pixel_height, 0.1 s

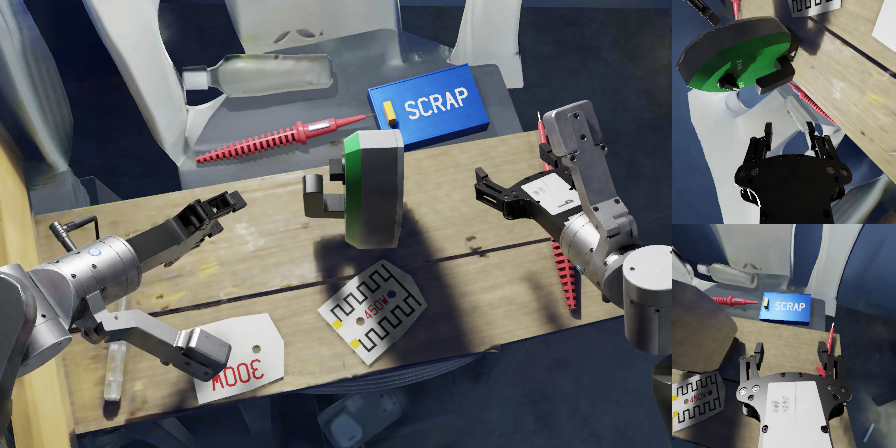R 195 943 390, -33 58 74, 92 3 39, 70. L -120 914 324, 58 60 56, -56 79 -27, 43. Camera 1119, 0 95 33, 100 0 0

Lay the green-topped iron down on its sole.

L226211208508515507499
